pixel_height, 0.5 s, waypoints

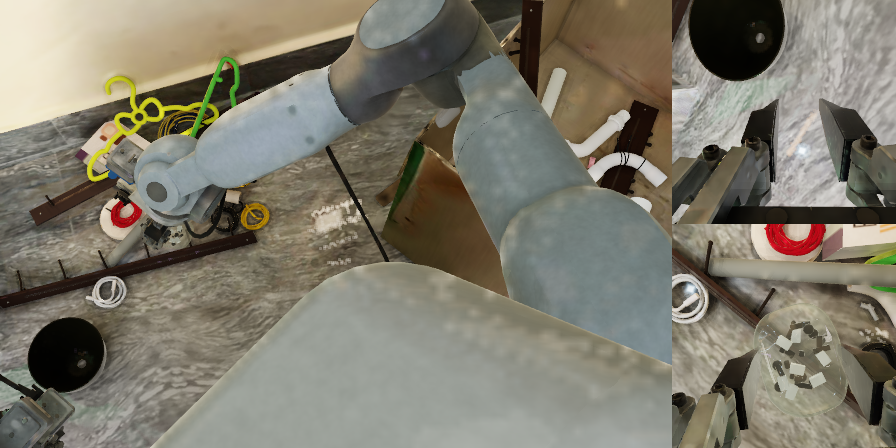R -266 1092 421, -24 96 13, 54 2 84, 51. L -384 1030 116, -5 94 34, 75 26 -61, 26. Camera 1202, 0 93 37, 100 0 0

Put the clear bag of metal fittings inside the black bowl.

R085337115504437514459 L051423172500500500501
